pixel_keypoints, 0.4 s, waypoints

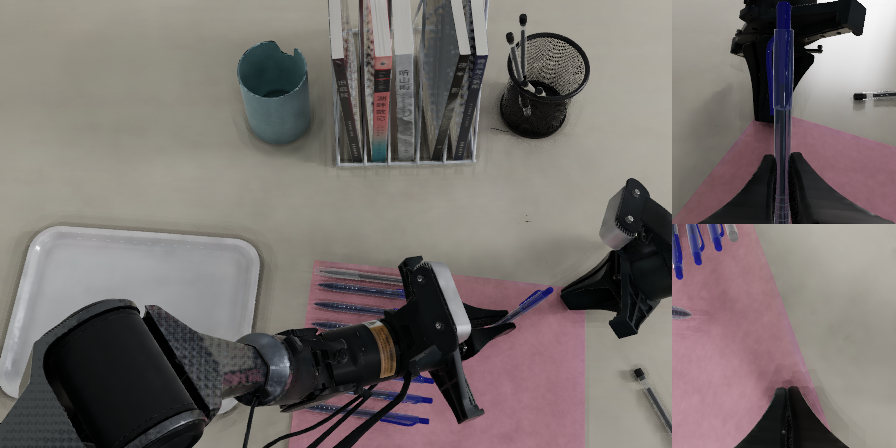R 257 76 877, -68 34 65, 42 -55 72, 0. L 162 101 823, 88 -13 45, 31 87 -37, 7. Camera 853, -2 -40 -92

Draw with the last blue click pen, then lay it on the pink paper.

R844556502738617504742600503 L552617529649589537640565533
